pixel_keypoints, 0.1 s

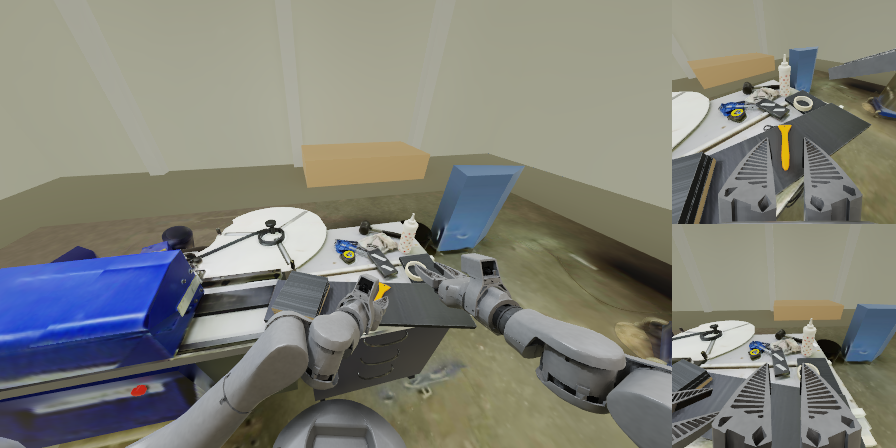R 279 132 588, -13 -16 98, 99 -7 12, 54. L 123 226 614, 42 8 91, 85 31 -42, 58. Base. Camera 682, 1 -82 -57

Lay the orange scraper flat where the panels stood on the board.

R620592499579567498603563500 L528626483552618481526599489 B500500500
